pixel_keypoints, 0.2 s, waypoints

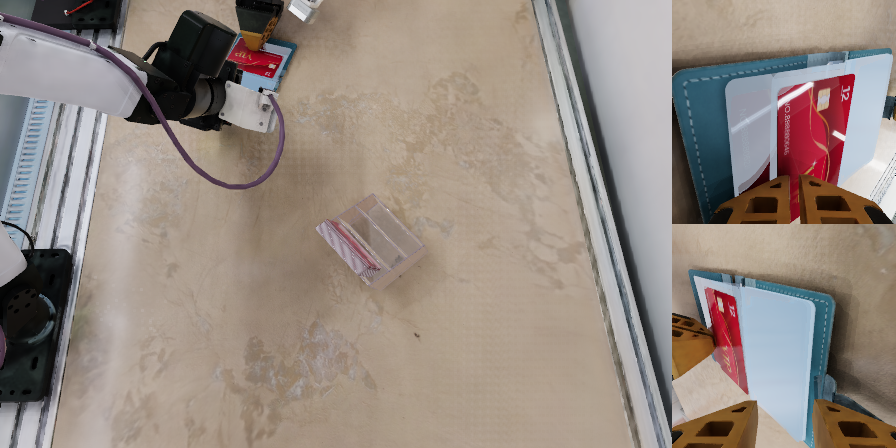R -162 -200 892, 18 -23 96, -26 93 27, 25. L -133 -296 962, -19 92 35, -19 32 -93, 0. Camera 753, 1 -44 -90

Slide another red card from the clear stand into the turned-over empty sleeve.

R361318492399287490392335493 L430125499417229502421228502
